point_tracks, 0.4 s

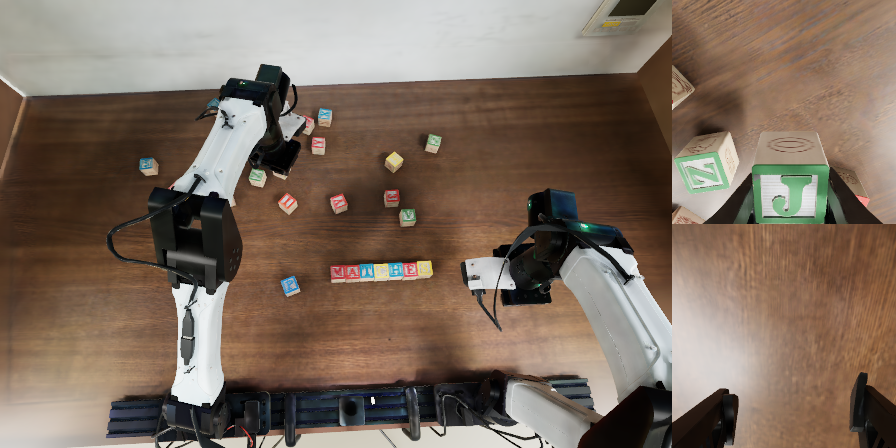R 314 110 709, 0 36 93, -6 -93 36, 61. L -122 -123 818, 3 29 96, 92 37 -14, 30. Camera 794, 0 -36 -93
0: (533.5, 266.0, 0.597)
1: (507.3, 303.9, 0.694)
2: (498.0, 261.7, 0.724)
10: (268.9, 139.8, 0.703)
11: (290.3, 171.5, 0.815)
12: (269.5, 163.5, 0.822)

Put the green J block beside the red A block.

0: (533.5, 266.0, 0.597)
1: (507.3, 304.2, 0.694)
2: (497.9, 261.3, 0.724)
10: (303.3, 180.1, 0.646)
11: (319.2, 203.0, 0.761)
12: (300.9, 200.7, 0.763)
